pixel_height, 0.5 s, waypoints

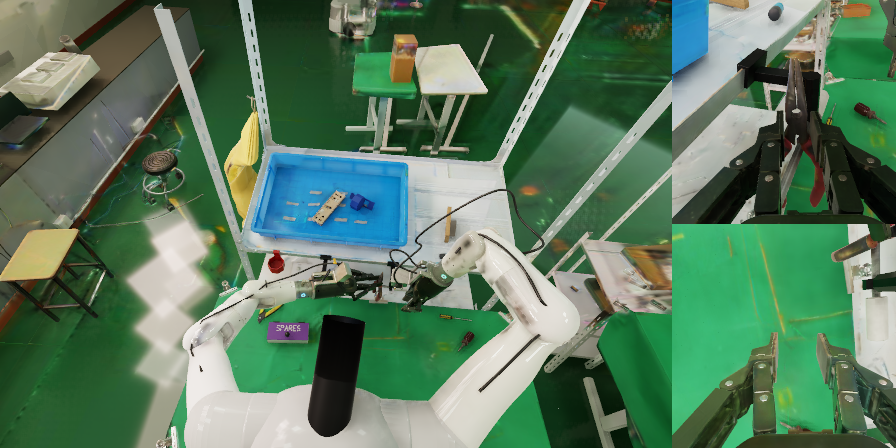R 255 1017 524, -22 97 12, 21 -8 97, 32. L 173 1033 620, 95 18 24, 24 4 -97, 21. Camera 1281, 2 76 65, 100 -3 0

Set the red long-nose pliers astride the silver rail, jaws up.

R406304265500500500501 L378282246499501499512
